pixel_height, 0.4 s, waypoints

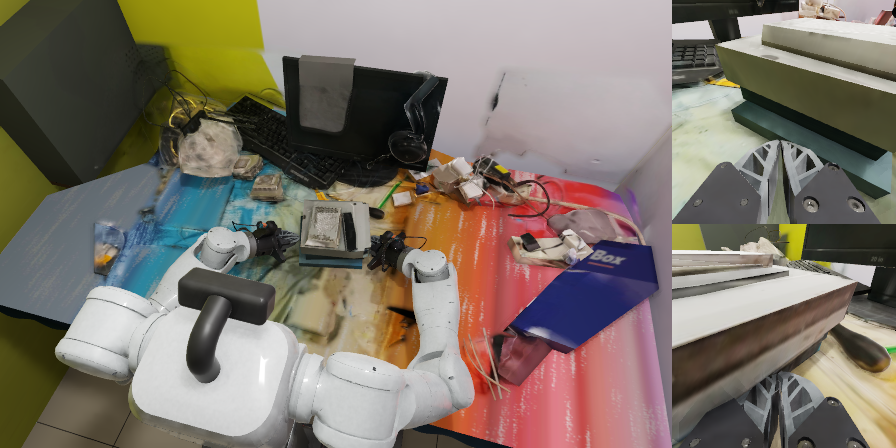R 91 1077 653, -64 42 64, 70 -1 71, 0. L -116 1072 663, 73 50 45, 53 0 -85, 0. Camera 1089, 0 83 55, 100 0 0

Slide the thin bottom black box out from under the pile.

R341243014500498502500 L276239017500500499500
